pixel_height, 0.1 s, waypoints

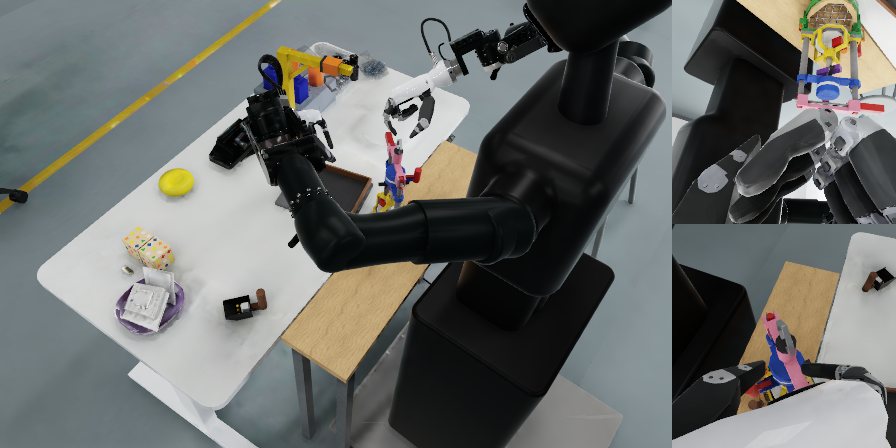R 149 838 916, -19 67 -72, -96 2 27, 28, tips -15 119 192, -16 175 200, -26 128 150, -48 134 143, -69 139 137. L -5 783 805, 75 66 -2, -10 13 99, 37, tips 58 127 193, 60 186 202, 60 135 146, 80 139 136, 101 145 128. Camera 1143, 0 78 62, 100 0 0

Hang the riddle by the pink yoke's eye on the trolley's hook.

R402139298503499501506t500501500i500498500 L332152361500501500504i500498500
